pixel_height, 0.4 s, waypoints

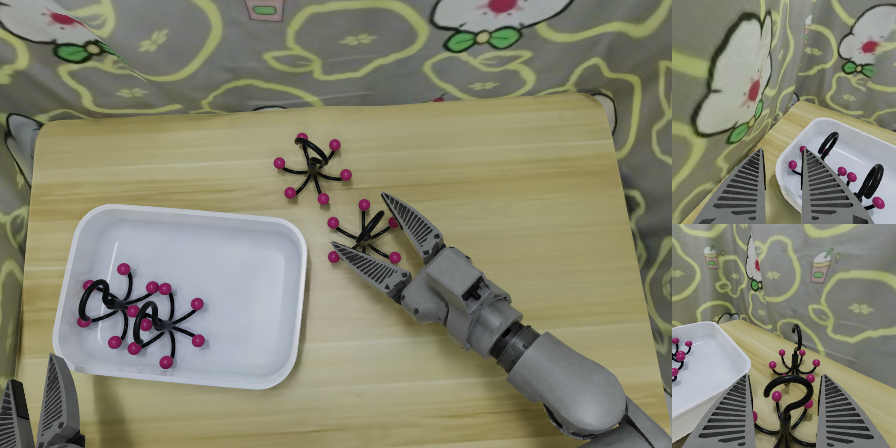R 40 659 152, -65 40 65, 71 -1 71, 90. L -374 624 -52, -42 51 75, 84 -9 53, 50. Camera 777, 0 97 23, 100 0 0

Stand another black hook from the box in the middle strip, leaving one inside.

R338238170501489501502 L036379154500500500501
